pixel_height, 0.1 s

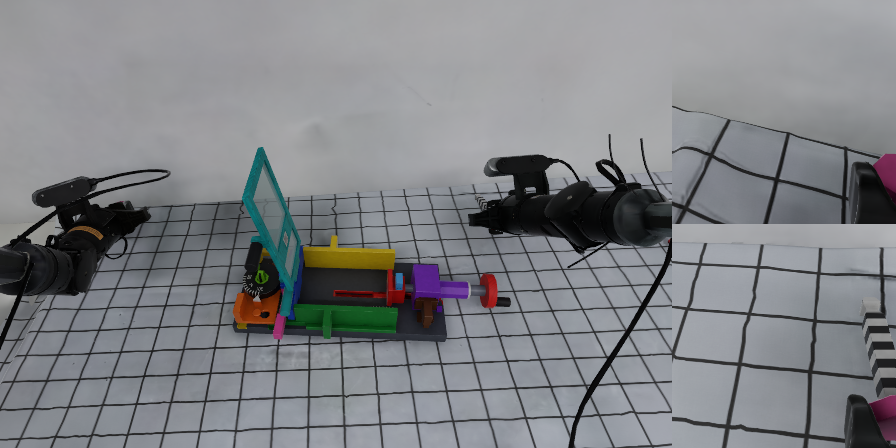R 256 518 506, -12 71 70, 99 3 13, 25. L -400 502 525, -13 39 91, 96 -16 21, 22. Camera 577, -3 72 69, 100 4 0

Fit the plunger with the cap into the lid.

R474215067498481500475 L115215076495487490478
